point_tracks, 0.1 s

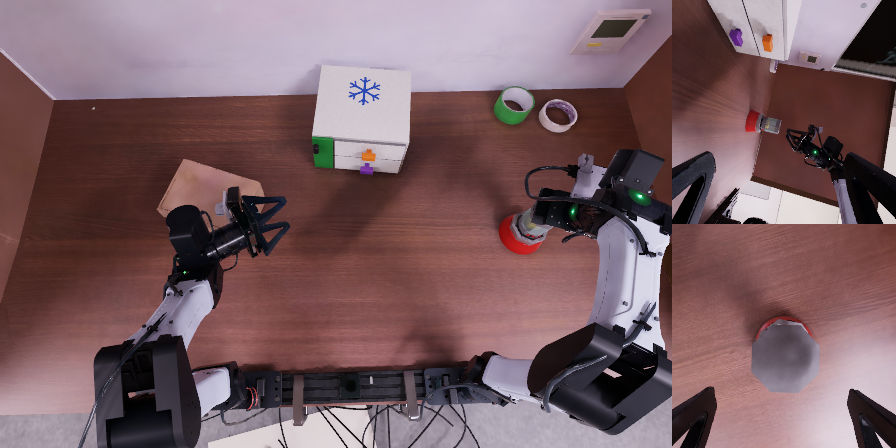R 442 -20 772, 12 -3 99, 96 26 -10, 85. L -107 -18 769, 84 -43 32, 3 -55 -83, 82. Camera 894, 0 -36 -93
0: (589.6, 214.4, 0.652)
1: (530.9, 207.2, 0.777)
2: (584.4, 220.7, 0.766)
10: (225.7, 241.9, 0.731)
11: (279.7, 199.1, 0.727)
12: (284.0, 228.7, 0.812)

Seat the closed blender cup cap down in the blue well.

done
